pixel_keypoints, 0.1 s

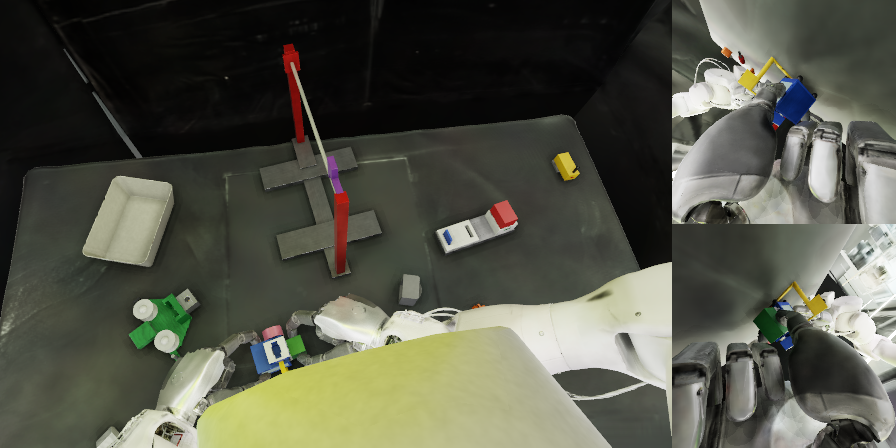R -63 210 748, -68 51 52, 36 85 -38, 25, tips -49 -79 197, -46 -113 198, -27 -77 97, -7 -79 92, 11 -86 82. L -130 233 739, 66 6 75, -37 -85 39, 42, tips -51 68 197, -52 122 197, -27 78 98, -5 80 94, 13 86 84. Camera 800, 0 -42 -91

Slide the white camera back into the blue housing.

R510642499460676493464692506i500500500r500500500 L360728500422698490425715511i500500500r500500500
